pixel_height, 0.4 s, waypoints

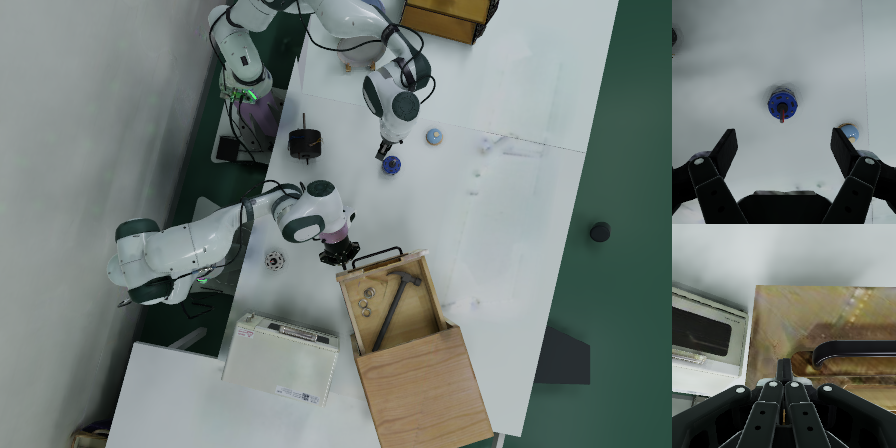R 25 1260 -66, 19 77 -61, 95 0 30, 1. L 168 1290 335, -1 100 -1, 46 1 89, 87. Camera 1554, 0 100 5, 100 0 0

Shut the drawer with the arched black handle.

R344266293500500500499 L387143264500500500501
